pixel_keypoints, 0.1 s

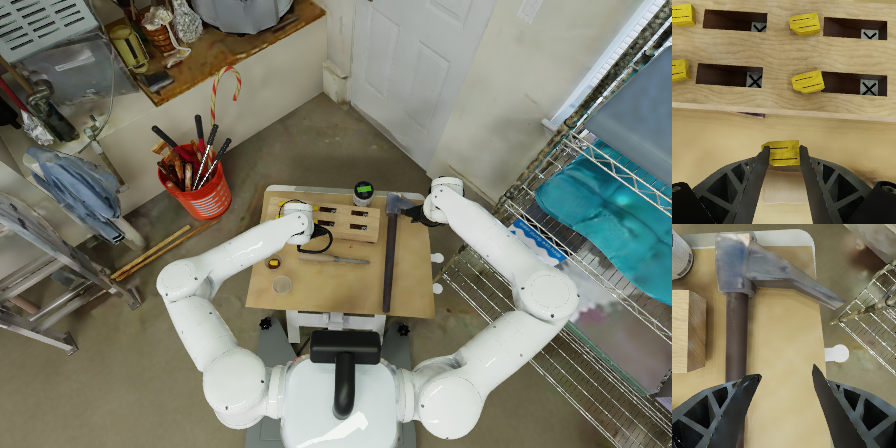R 279 -9 1171, 0 20 98, 99 11 -3, 43. L -104 31 1229, -1 14 99, 100 5 0, 26. Camera 1220, 2 -45 -89

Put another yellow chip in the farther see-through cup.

R596483500576494500598497500 L446523485455530486446530486
